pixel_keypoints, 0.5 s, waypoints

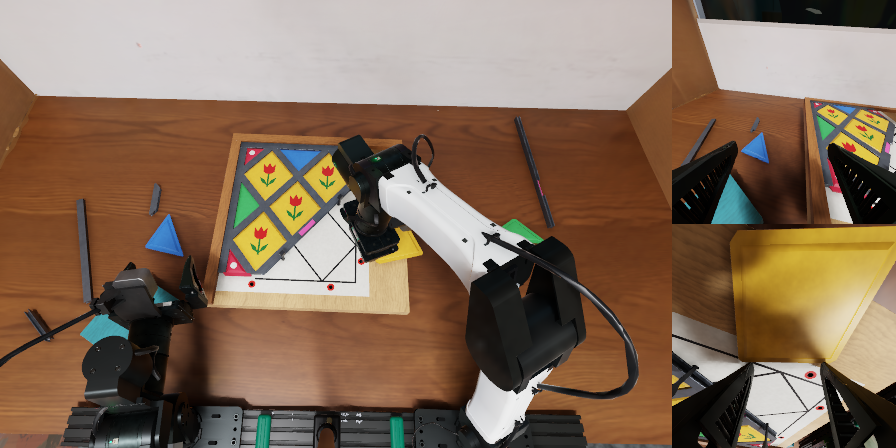R 55 35 712, -5 44 90, 39 84 -39, 67. L -286 71 601, -11 -83 54, 99 -12 2, 91. Camera 751, 2 -43 -90

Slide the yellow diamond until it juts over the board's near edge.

R542483506525496508544557503 L316673500
